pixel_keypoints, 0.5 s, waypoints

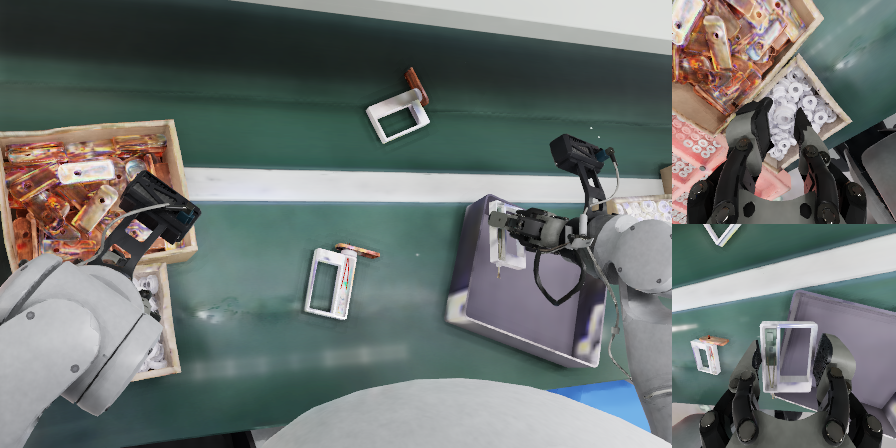R 240 -1 921, -48 -18 86, 84 19 51, 61. L -225 71 708, -17 -3 98, 80 58 16, 20. Camera 840, 38 -25 -89

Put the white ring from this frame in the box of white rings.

R755597572686566586709564556 L243670541282667535240622532
